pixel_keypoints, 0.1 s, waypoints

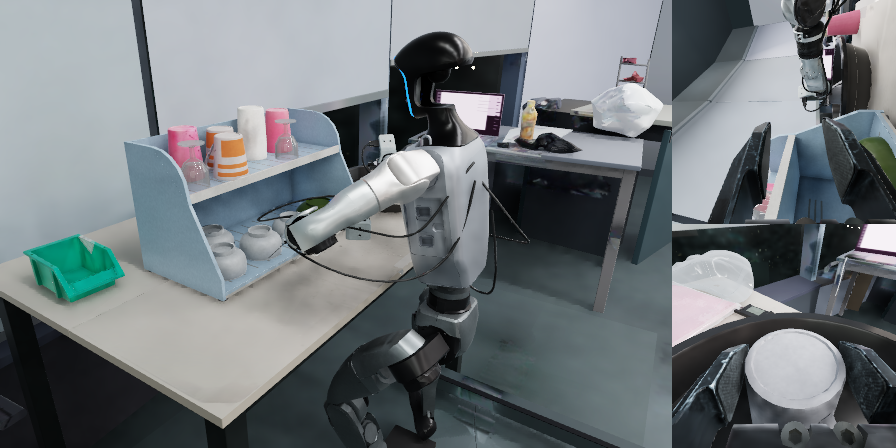R 147 -195 1604, -11 -16 98, 99 -7 10, 67. L 44 -55 1147, 56 -51 66, 1 80 60, 36. Camera 528, 0 -93 -37

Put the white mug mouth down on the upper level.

R554396493536394494556393493 L488504501519477499519451502
